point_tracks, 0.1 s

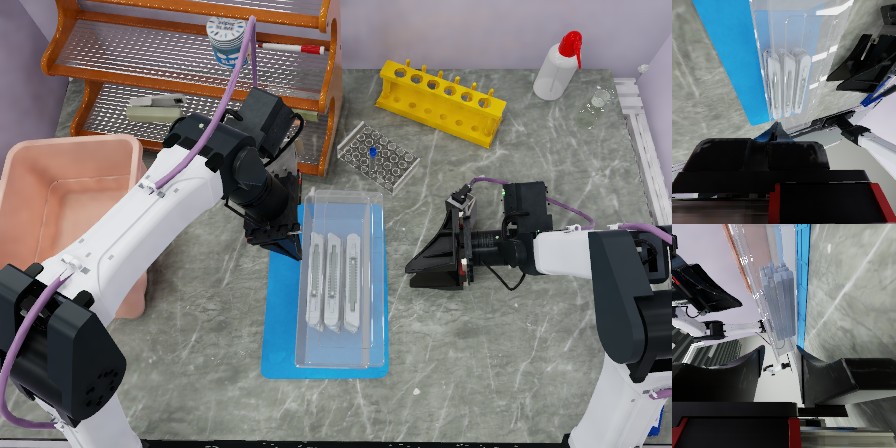R 125 75 833, -97 6 25, 24 50 83, 48. L -57 39 763, 37 37 85, 93 -12 -35, 0. Camera 845, -3 -42 -91
0: (494.1, 267.9, 0.803)
1: (412.5, 261.8, 0.805)
2: (417.6, 280.0, 0.861)
10: (255.3, 219.9, 0.661)
11: (302.9, 250.1, 0.760)
12: (290.5, 251.6, 0.767)

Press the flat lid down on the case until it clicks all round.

0: (475.7, 264.8, 0.806)
1: (396.1, 258.4, 0.791)
2: (397.5, 274.5, 0.852)
10: (255.3, 222.8, 0.665)
11: (301.7, 255.6, 0.762)
12: (289.3, 257.0, 0.769)
